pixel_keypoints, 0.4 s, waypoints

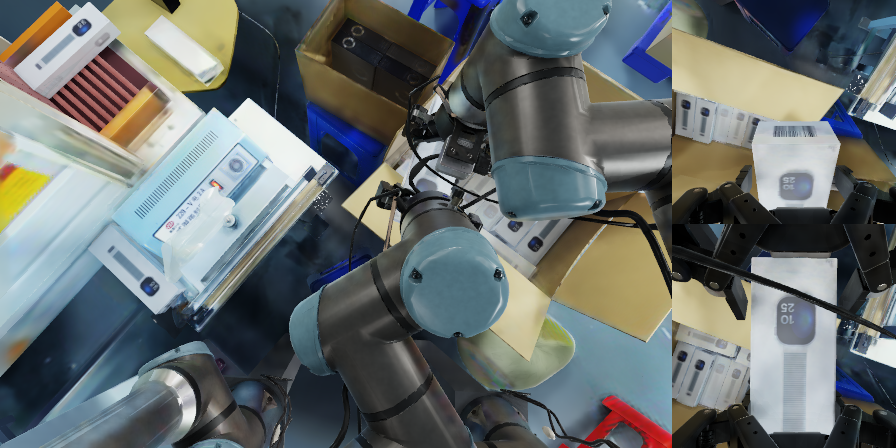R 176 -124 550, 3 13 99, -93 -35 7, 77. L 143 -42 524, 18 -29 94, -93 -35 7, 88. Camera 780, -2 -14 -99

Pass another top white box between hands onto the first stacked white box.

R627347500624405501579382499 L592490515556444512616478512
